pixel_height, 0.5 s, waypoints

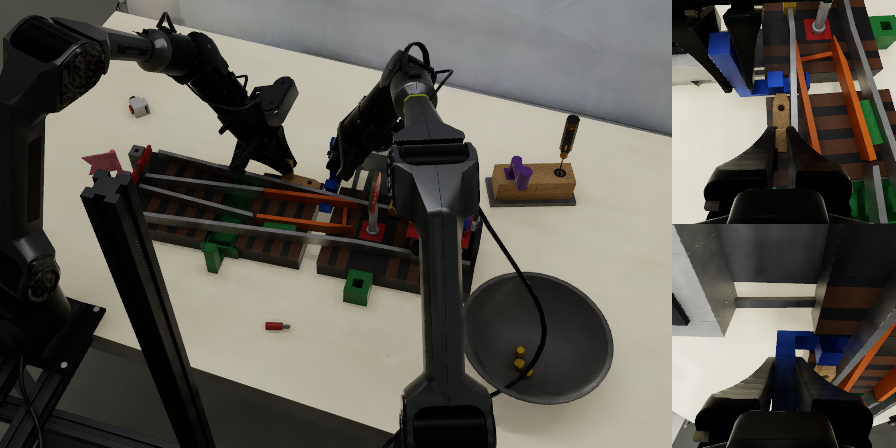R 0 899 853, -45 88 12, -25 0 -97, 16. L -80 884 832, 59 78 -20, -31 -1 -95, 9. Camera 960, 0 78 63, 100 0 0

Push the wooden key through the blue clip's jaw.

R337161061500500499484 L292167072500500500491
